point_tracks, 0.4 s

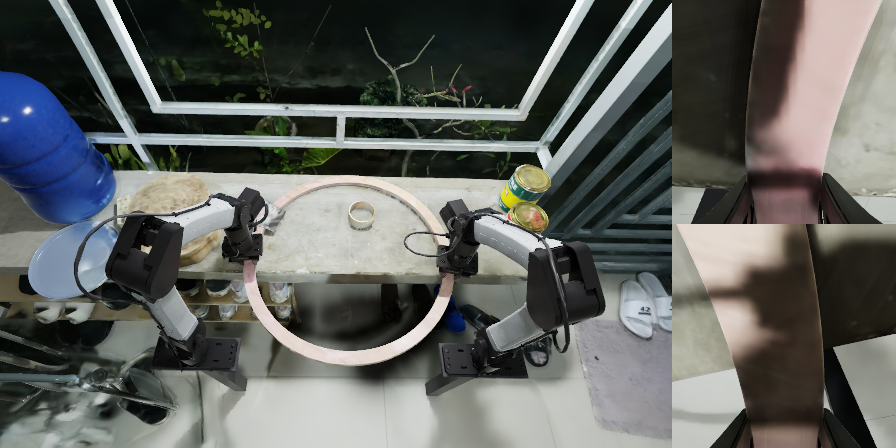R 312 140 977, -1 59 81, 97 19 -13, 32. L -248 106 1001, -1 58 81, 100 -7 7, 33. Camera 931, 2 -54 -84
0: (461.6, 251.7, 0.880)
1: (439.2, 272.5, 0.980)
2: (458.4, 276.4, 0.973)
10: (239.9, 238.0, 0.903)
11: (258.2, 260.5, 1.003)
12: (239.2, 261.9, 0.999)

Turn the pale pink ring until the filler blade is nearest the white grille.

0: (459.4, 266.5, 0.844)
1: (438.9, 283.0, 0.950)
2: (452.0, 288.8, 0.941)
10: (241.8, 214.5, 0.924)
11: (256.5, 238.4, 1.024)
12: (244.4, 236.8, 1.027)
